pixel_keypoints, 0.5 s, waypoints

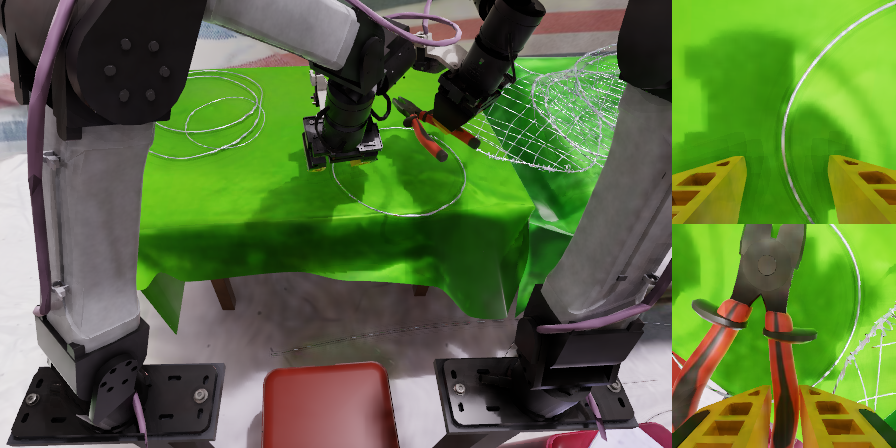R 173 -152 618, -22 53 82, 69 -51 52, 16. L 2 -99 643, -9 32 94, 98 -16 15, 47. Camera 473, 3 -63 -78

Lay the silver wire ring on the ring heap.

R661222464613329485621322471 L510363537517417531480426530
